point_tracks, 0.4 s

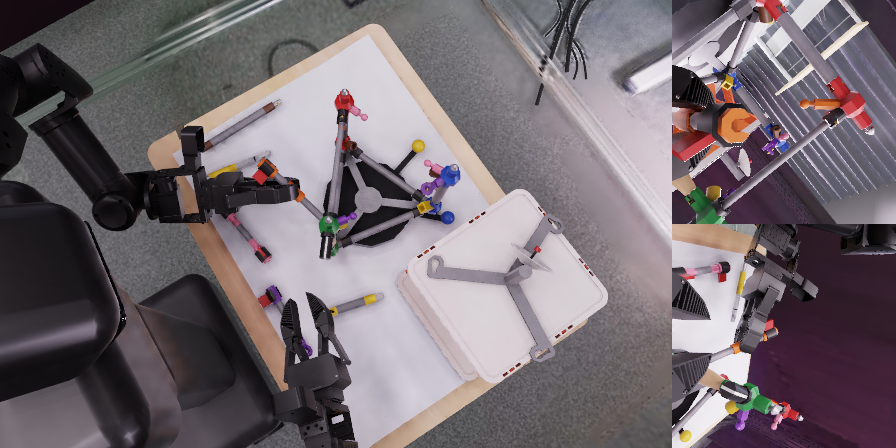R -53 127 885, -23 -85 47, 90 -37 -23, 27. L -79 -63 1011, 99 -4 -10, -8 41 -91, 19. Camera 1102, 0 -25 -97
0: (318.8, 378.0, 0.829)
1: (289.6, 309.0, 0.891)
2: (315.7, 298.9, 0.880)
10: (228.0, 192.1, 1.023)
11: (290.7, 193.0, 0.993)
12: (293.9, 185.4, 1.028)

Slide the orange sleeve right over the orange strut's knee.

0: (319.0, 378.0, 0.829)
1: (289.4, 309.2, 0.891)
2: (316.3, 298.8, 0.880)
10: (229.0, 190.8, 1.030)
11: (292.1, 189.8, 1.009)
12: (293.7, 186.0, 1.027)
